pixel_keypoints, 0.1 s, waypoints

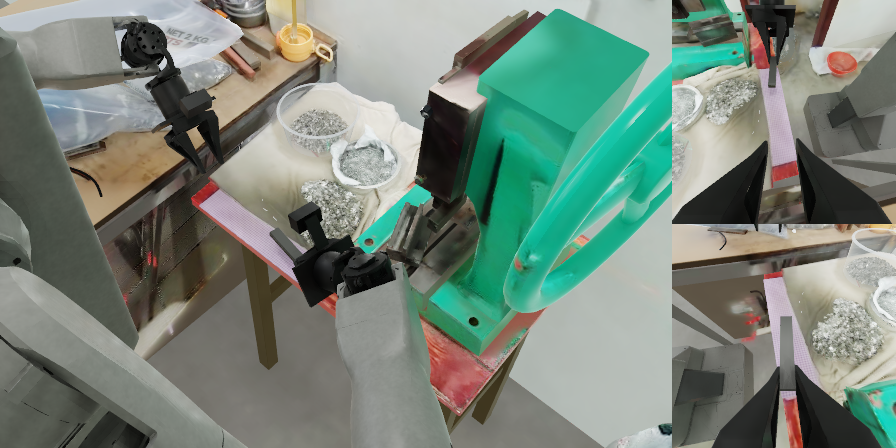R -51 61 1150, -48 -9 87, 79 -48 39, 17. L -207 -101 1199, 47 87 16, -78 49 -39, 33. Camera 1004, 1 -60 -80

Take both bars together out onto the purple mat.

R507574529463564528473554522 L338310500360420500389396502
